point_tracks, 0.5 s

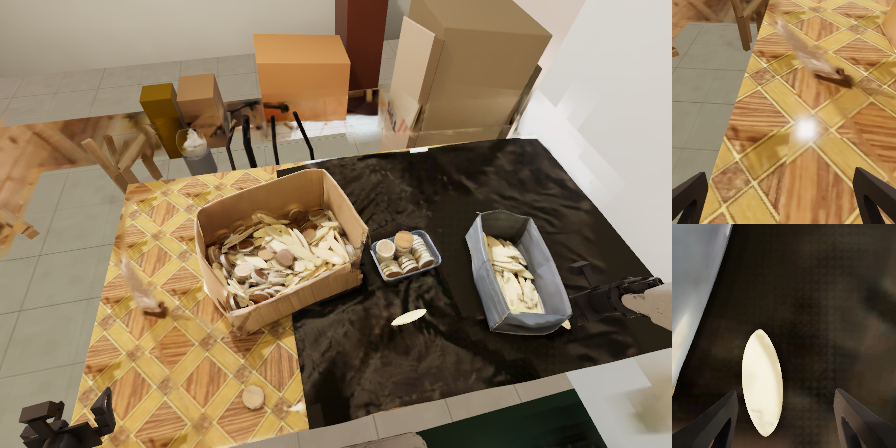R 627 222 884, -10 35 93, 95 -24 19, 60. L -521 364 686, -25 -43 87, 96 -21 17, 89. Base. Head -11 55. Camera 887, 1 -57 -82
0: (610.9, 301.5, 0.772)
1: (559.2, 311.7, 0.876)
2: (583.5, 303.0, 0.891)
10: (55.8, 461.3, 0.581)
11: (112.3, 392.4, 0.695)
12: (54.8, 408.5, 0.676)
base: (0.000, 0.000, 0.000)
head: (-0.187, 0.952)

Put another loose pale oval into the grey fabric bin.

0: (609.4, 303.1, 0.773)
1: (557.9, 313.7, 0.877)
2: (582.6, 304.7, 0.893)
10: (56.1, 461.1, 0.582)
11: (112.5, 392.3, 0.695)
12: (55.1, 408.3, 0.677)
